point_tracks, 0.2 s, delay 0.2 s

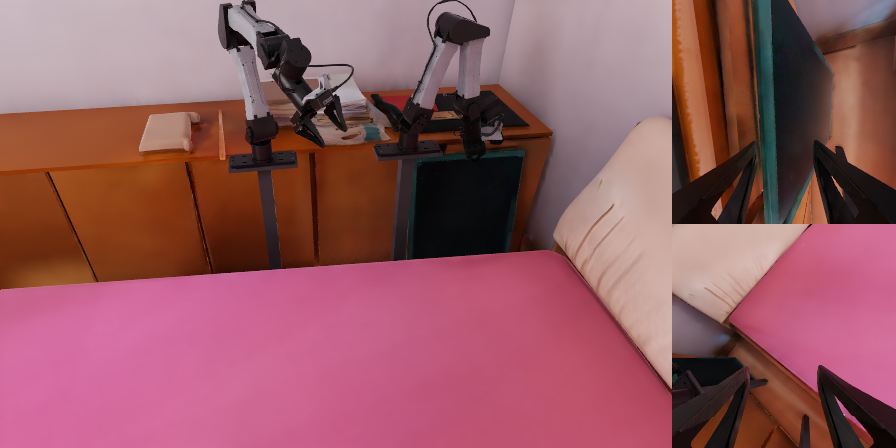R -9 -212 1110, 63 78 7, -70 60 -40, 70. L 488 -255 1665, 28 44 85, 9 87 -48, 60. Camera 926, -1 -80 -61
0: (300.3, 93.9, 1.102)
1: (345.5, 124.5, 1.128)
2: (318.7, 144.3, 1.092)
10: (472.1, 131.7, 1.563)
11: (476.0, 161.4, 1.646)
12: (470.7, 143.4, 1.685)

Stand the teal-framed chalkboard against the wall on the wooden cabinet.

0: (300.3, 93.8, 1.102)
1: (345.5, 124.4, 1.128)
2: (318.7, 144.3, 1.092)
10: (471.0, 134.7, 1.574)
11: (474.8, 164.2, 1.657)
12: (469.6, 146.3, 1.695)
